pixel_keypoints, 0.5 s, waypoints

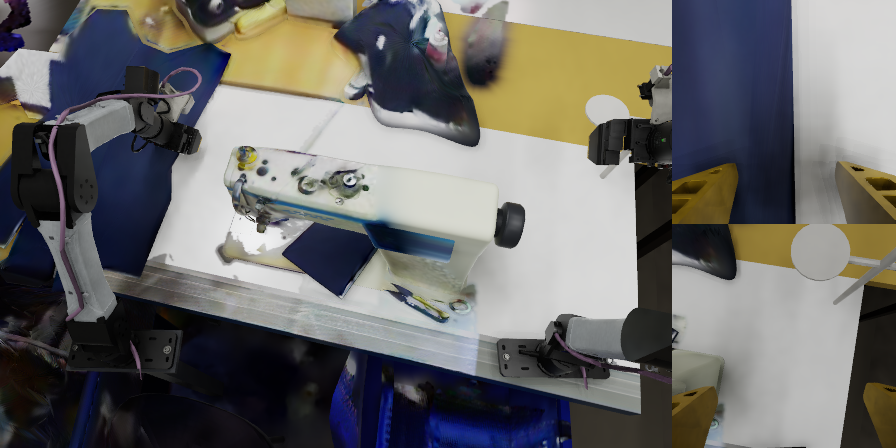R 458 -116 744, 4 -6 100, 100 2 -3, 94. L -364 -198 1126, 15 5 99, 94 30 -16, 62. Camera 955, -1 -42 -91

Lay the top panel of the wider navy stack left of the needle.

R846375500 L319357501349377505342373496
